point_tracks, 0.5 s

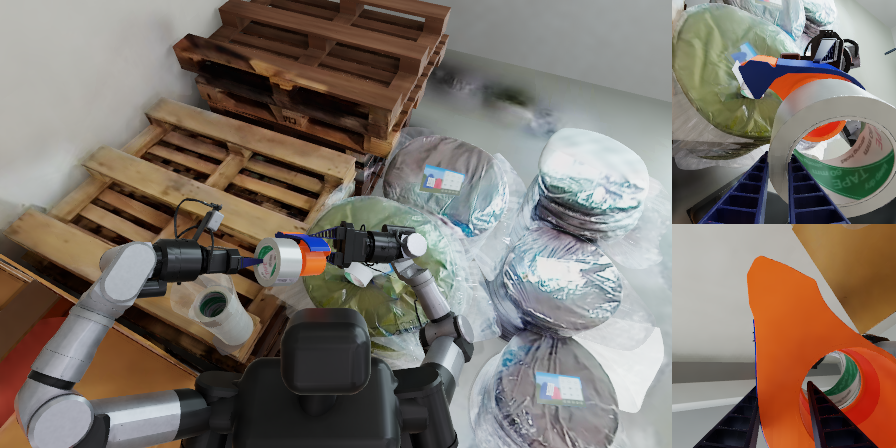R -63 50 922, -94 -9 -33, -10 100 -1, 37. L -188 86 866, 71 1 70, 70 3 -71, 17. Camera 1247, -2 -54 -84
0: (354.7, 247.2, 0.962)
1: (312.4, 232.7, 0.923)
2: (310.3, 254.8, 0.922)
10: (209.8, 263.1, 0.782)
11: (261.9, 260.7, 0.853)
12: (253.4, 259.1, 0.879)

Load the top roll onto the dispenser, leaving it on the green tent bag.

0: (354.7, 247.2, 0.962)
1: (312.0, 236.9, 0.922)
2: (310.7, 250.6, 0.922)
10: (218.1, 264.6, 0.799)
11: (266.6, 261.4, 0.876)
12: (262.1, 260.5, 0.890)
